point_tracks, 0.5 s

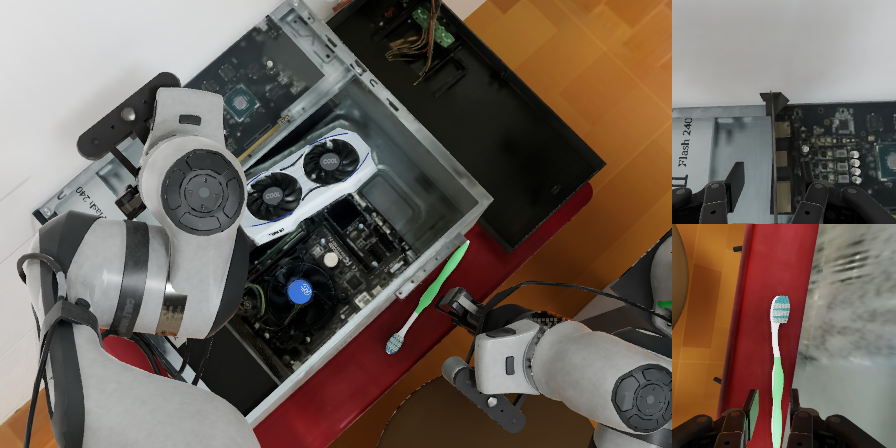R 152 113 1188, -43 -15 89, -68 -60 -43, 29. L -201 -69 1076, -27 -13 95, 76 -64 12, 52. Camera 1250, 0 -20 -98
0: (507.7, 334.7, 1.081)
1: (464.6, 321.2, 1.198)
2: (441.0, 299.9, 1.177)
10: (175.6, 173.5, 0.961)
11: (189.0, 146.2, 1.080)
12: (141.3, 184.7, 1.071)

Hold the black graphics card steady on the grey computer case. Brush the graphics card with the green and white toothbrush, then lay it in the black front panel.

0: (503.0, 331.5, 1.088)
1: (461.3, 319.0, 1.206)
2: (437.7, 297.2, 1.185)
10: (177.2, 171.8, 0.964)
11: (185.0, 148.2, 1.082)
12: (146.6, 180.9, 1.074)
